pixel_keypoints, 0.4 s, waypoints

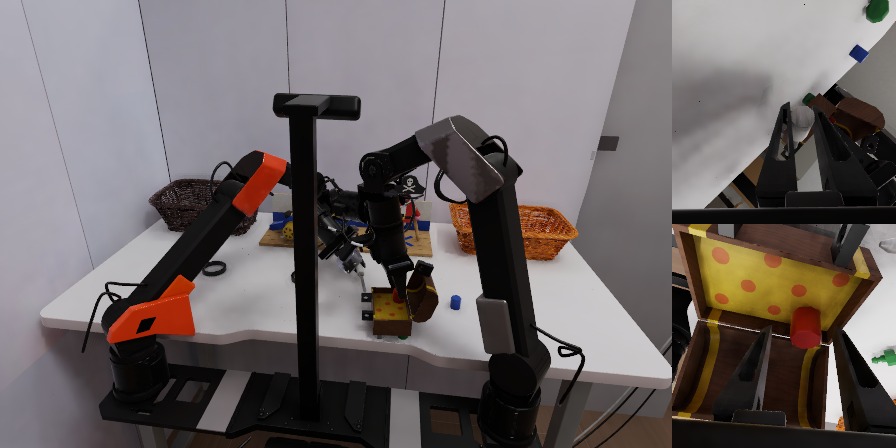R 121 128 837, 20 89 42, -18 -39 90, 45. L 54 98 978, 64 74 -22, 70 -68 -22, 15. Camera 520, 1 -91 -41

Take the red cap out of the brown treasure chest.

R553523503563605529560596481 L491506500527559502520568498
